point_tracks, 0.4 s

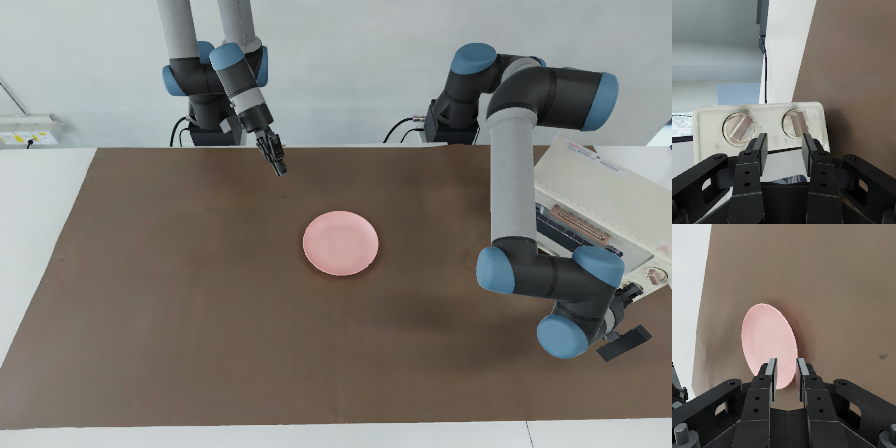R -141 -141 976, 40 88 27, -43 -8 90, 18. L 625 155 838, 81 -15 56, -34 66 67, 32. Camera 890, 2 -56 -83
0: (258.5, 122.9, 0.943)
1: (282.3, 167.6, 0.958)
2: (277.8, 168.3, 0.993)
10: (600.6, 311.0, 0.771)
11: (614.3, 302.0, 0.856)
12: (634.6, 289.2, 0.821)

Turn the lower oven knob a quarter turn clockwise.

0: (258.5, 123.0, 0.943)
1: (282.3, 167.6, 0.959)
2: (277.8, 168.3, 0.993)
10: (599.9, 310.6, 0.768)
11: (613.4, 302.2, 0.853)
12: (633.7, 289.2, 0.819)
